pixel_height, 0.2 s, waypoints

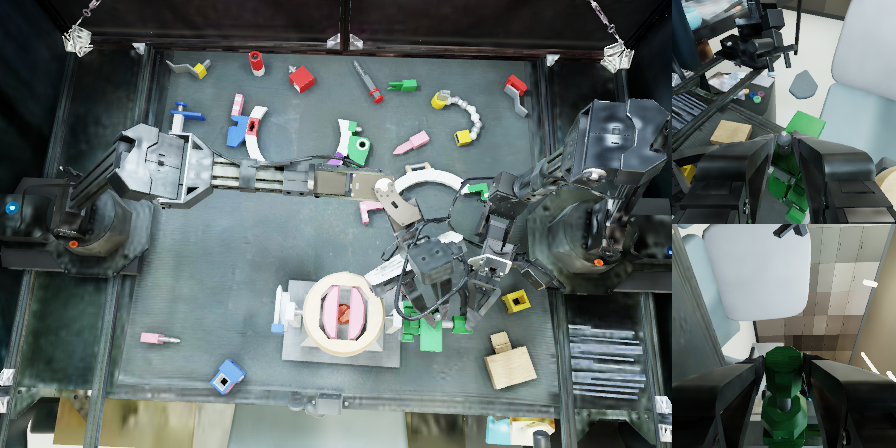R 218 882 73, -31 2 -95, -3 -100 -1, 27. L 150 792 76, 39 46 -80, -89 -2 -45, 12. Camera 1008, 0 96 27, 100 0 0

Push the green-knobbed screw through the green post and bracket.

R463325124500500500473 L437317216500500500488
